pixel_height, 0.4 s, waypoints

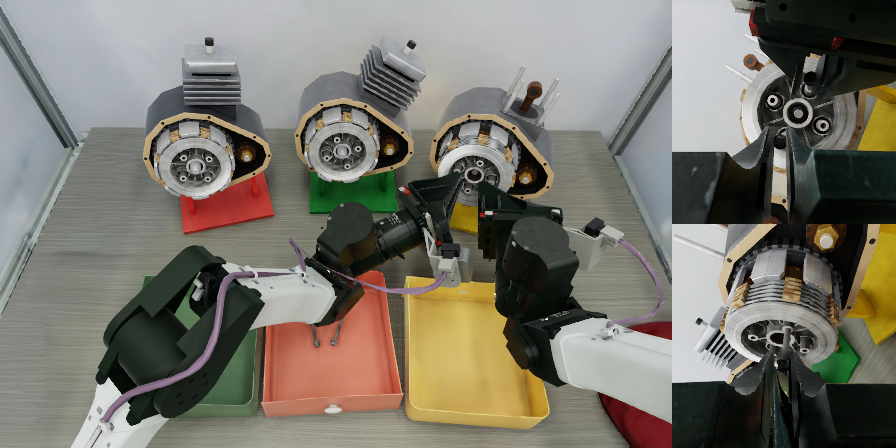R 226 525 446, 23 13 96, 17 97 -18, 9. L 176 520 461, 90 -22 38, 32 93 -20, 9. Camera 709, 0 80 60, 100 0 0

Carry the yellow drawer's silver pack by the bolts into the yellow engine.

R491192181502499501491 L457182187501500501491
